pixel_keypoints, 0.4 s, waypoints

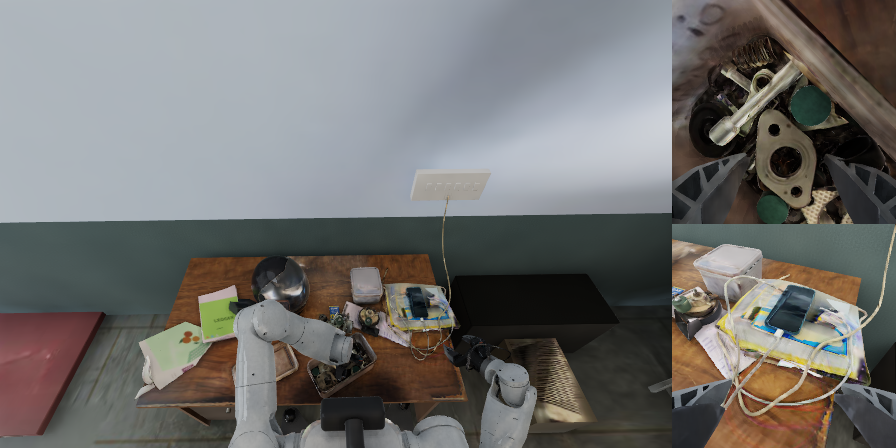R 438 439 1118, -31 -14 94, 92 -29 27, 79. L 40 544 1199, 16 57 80, -26 81 -52, 57. Camera 1301, 0 -68 -74

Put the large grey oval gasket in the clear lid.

L506696501509718505511696496
